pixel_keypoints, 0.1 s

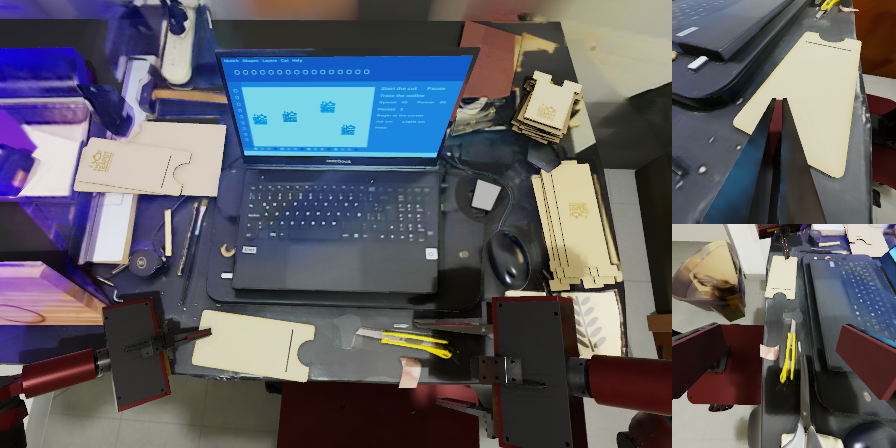R 148 179 502, -66 16 74, 6 -96 26, 91. L -238 197 688, 81 -11 58, 31 91 -27, 0. Camera 717, -6 -27 -96

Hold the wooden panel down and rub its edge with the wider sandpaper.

R710722500614777499612637501 L292701497368678499366662499
